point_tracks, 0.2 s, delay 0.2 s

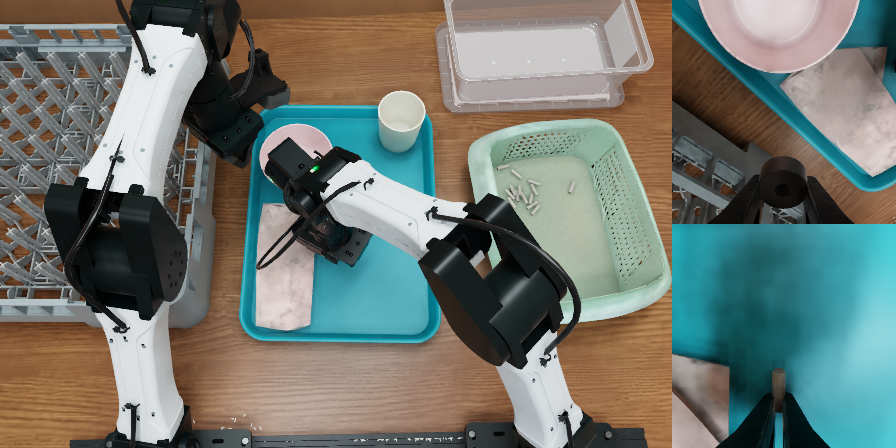R -3 41 898, 2 37 93, 86 46 -20, 4. L -137 -97 801, 12 47 87, 71 57 -41, 21. Camera 868, -1 -36 -93
0: (332.3, 221.6, 0.787)
1: (327.5, 246.6, 0.901)
2: (340.9, 254.0, 0.896)
10: (210.6, 97.4, 0.697)
11: (247.1, 162.4, 0.793)
12: (228.3, 147.1, 0.810)

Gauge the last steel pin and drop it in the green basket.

0: (335.4, 211.9, 0.744)
1: (324.3, 233.8, 0.859)
2: (336.2, 239.9, 0.857)
10: (210.7, 97.4, 0.697)
11: (242.2, 158.5, 0.797)
12: (233.0, 151.0, 0.805)
